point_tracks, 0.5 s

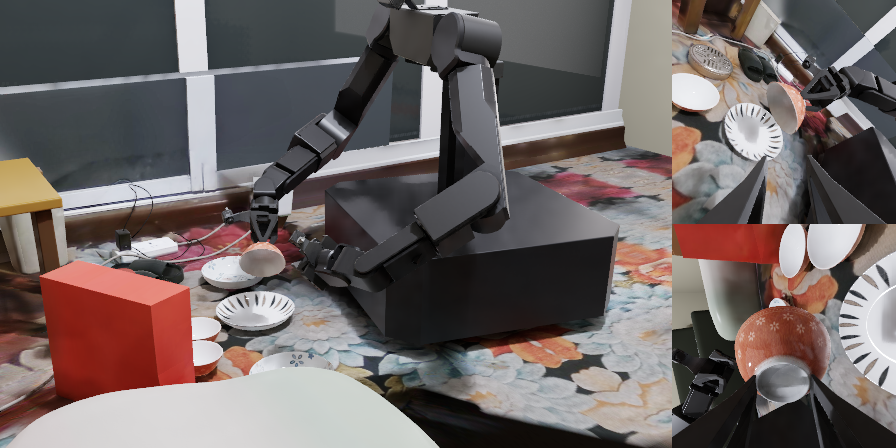R -177 51 1870, 3 77 -64, -5 64 76, 46. L -79 78 1696, -63 -4 78, 48 -81 34, 33. Base. Camera 895, 0 -94 -34
0: (264.6, 208.0, 1.947)
1: (262.9, 236.7, 1.845)
2: (263.4, 253.5, 1.895)
10: (334.1, 264.1, 1.603)
11: (305.9, 249.8, 1.705)
12: (294.1, 269.6, 1.687)
base: (0.000, 0.000, 0.000)

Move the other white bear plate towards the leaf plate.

0: (258.7, 208.9, 1.937)
1: (257.4, 253.2, 1.887)
2: (257.8, 255.7, 1.906)
10: (351.0, 279.3, 1.583)
11: (312.7, 273.6, 1.675)
12: (309.1, 297.5, 1.656)
